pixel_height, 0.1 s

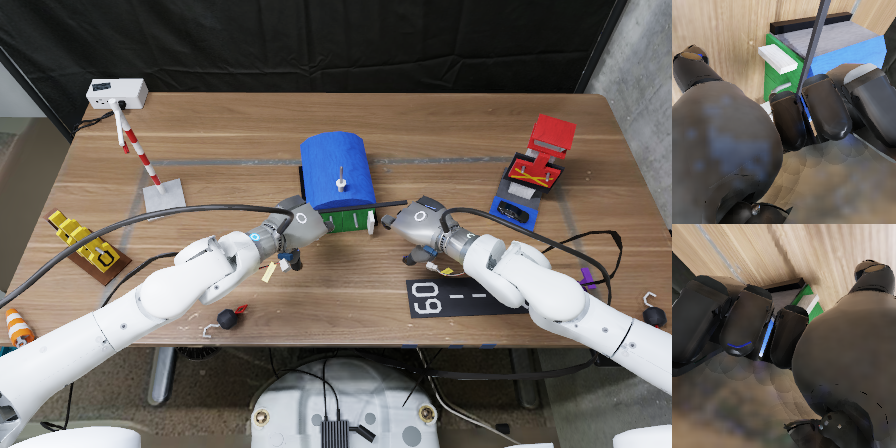R 136 785 451, 13 93 35, 43 26 -86, 64, tips -89 -127 225, -86 -202 225, -38 -138 130, -17 -140 127, 0 -150 119. L -58 775 436, -15 94 31, 56 -18 81, 78, tips -66 128 220, -69 222 219, -22 148 125, -2 150 121, 15 159 110. Camera 869, 0 85 53, 100 0 0

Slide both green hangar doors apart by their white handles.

R387242092502489494504i500499500 L307246094500500500499
